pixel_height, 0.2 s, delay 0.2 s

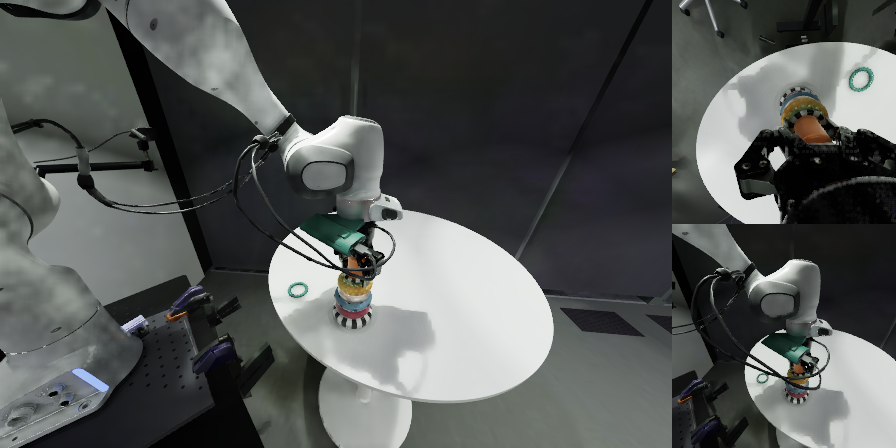R 45 357 399, 0 100 0, -67 0 75, 63. Camera 488, 0 47 88, 100 0 0

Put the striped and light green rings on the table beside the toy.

R356258185500500500459
